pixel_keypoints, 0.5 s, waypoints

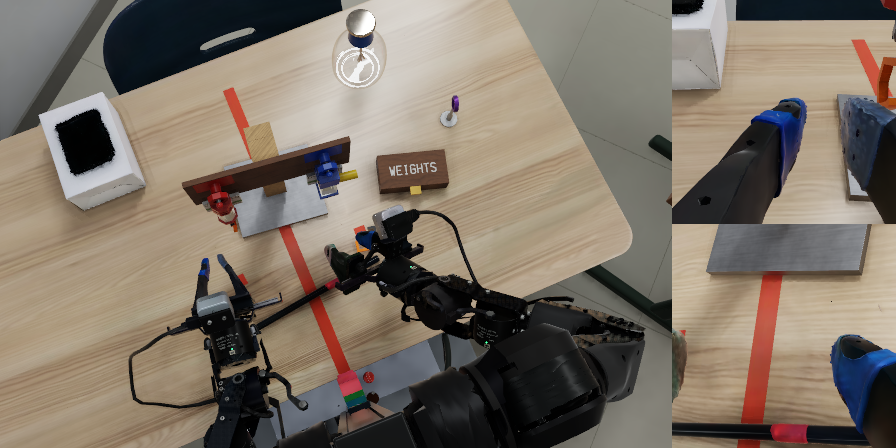R 13 29 1021, -66 -39 65, 75 -31 58, 55. L -180 54 973, -28 -91 30, 96 -28 5, 15. Camera 1105, 0 -23 -97

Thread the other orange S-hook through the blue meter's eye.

R554570517514541568555521531 L398673500391549500365561500
